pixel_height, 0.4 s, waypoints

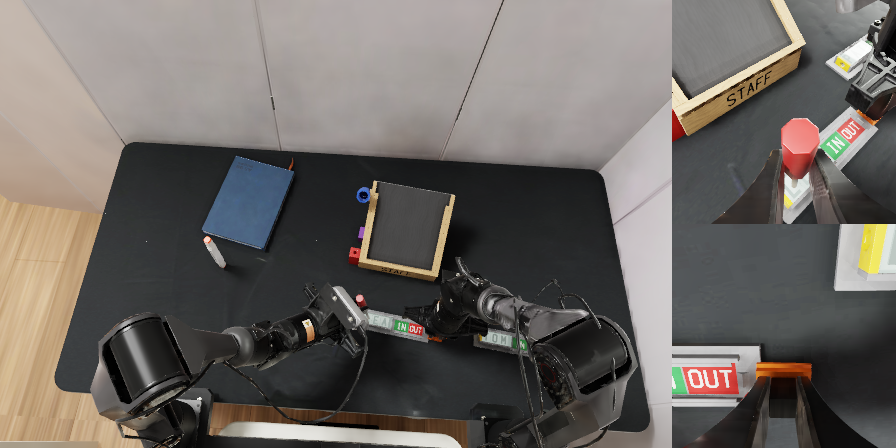R 218 989 203, -2 99 -10, 97 0 -22, 14. L 51 900 233, 73 54 42, 58 -16 -80, 14. Camera 1012, 1 91 41, 100 -1 0

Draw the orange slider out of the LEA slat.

R436331021501499500495 L351315089495501510486
